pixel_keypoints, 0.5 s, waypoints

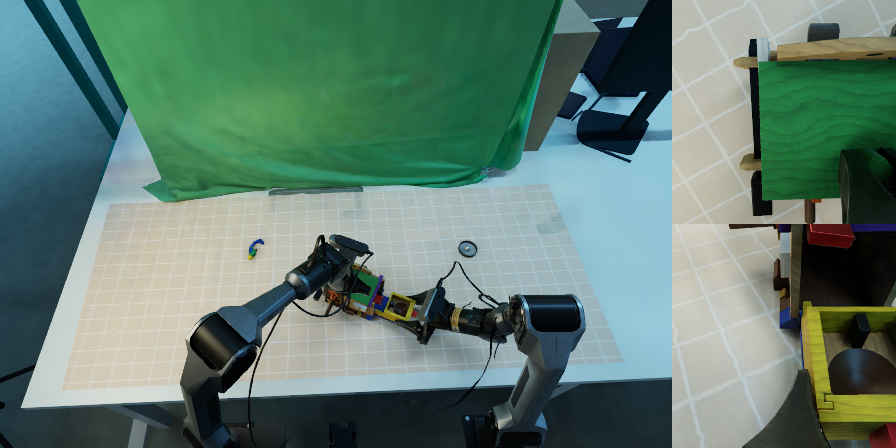R 175 220 1046, -78 -1 63, 42 -75 51, 61. L 20 149 1007, 14 34 93, 90 35 -26, 14. Camera 1027, -2 -56 -83

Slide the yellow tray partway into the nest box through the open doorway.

R606639503559638513565618493 L501575500511593502505589498
